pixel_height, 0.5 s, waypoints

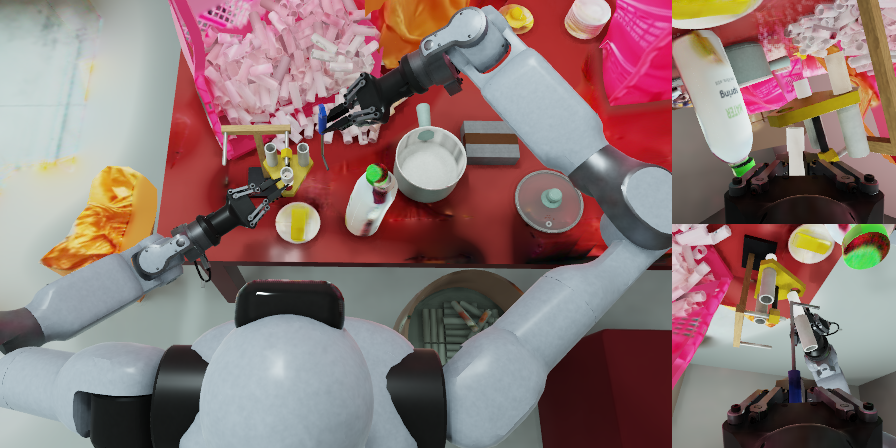R -7 853 511, -80 56 -21, 29 6 -95, 14. L -90 1017 480, 83 -7 56, -56 -28 78, 16. Camera 1208, 1 93 36, 100 -1 0

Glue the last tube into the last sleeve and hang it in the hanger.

R325127355500500500486 L285185181500500500484
